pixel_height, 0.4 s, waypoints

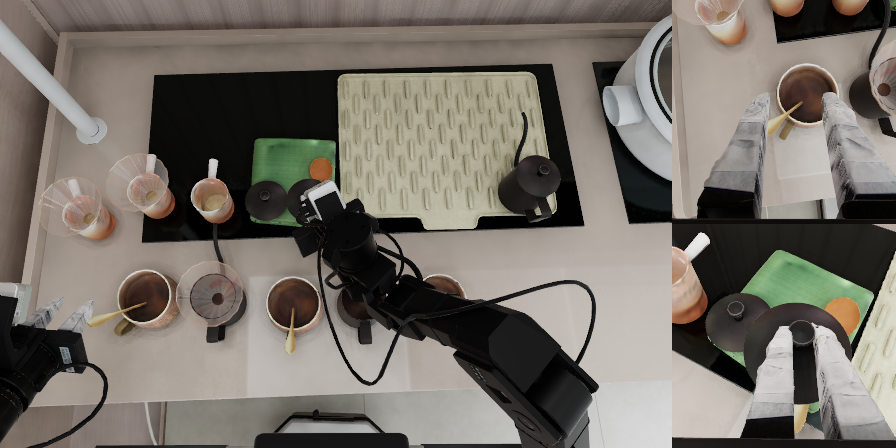R -30 728 270, -43 41 80, 88 -1 48, 16. L -324 631 86, 7 67 74, 100 0 -9, 33. Camera 853, 1 95 30, 100 -1 0

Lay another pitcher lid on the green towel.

R286153104502487501484 L070307222500500500501
